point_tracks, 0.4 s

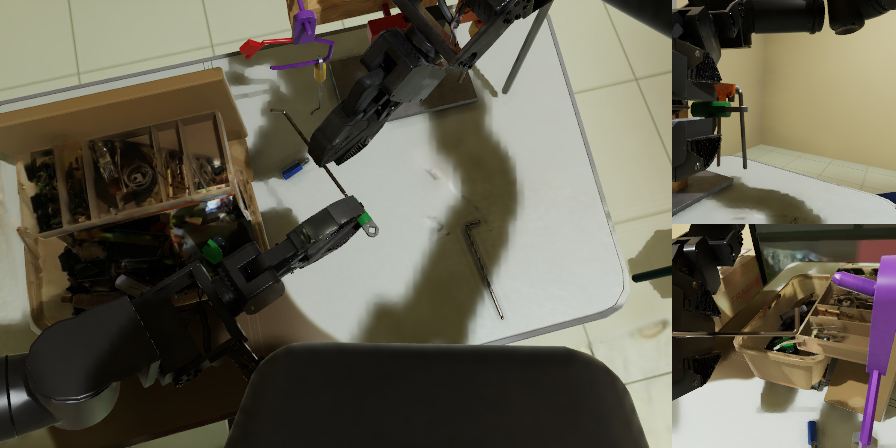R -10 -84 609, -61 60 52, 56 -14 82, 4. L 19 -10 595, 82 -53 21, -4 33 94, 15. Camera 780, 0 -23 -97
0: (394.1, 79.4, 0.547)
1: (321.5, 154.6, 0.599)
2: (333.1, 154.1, 0.619)
10: (264.7, 271.9, 0.569)
11: (350.9, 220.7, 0.611)
12: (352.8, 210.5, 0.578)

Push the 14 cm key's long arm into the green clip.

0: (399.1, 85.9, 0.544)
1: (327.2, 161.0, 0.598)
2: (336.6, 160.4, 0.615)
10: (264.8, 272.0, 0.569)
11: (351.3, 218.8, 0.604)
12: (352.4, 212.9, 0.585)
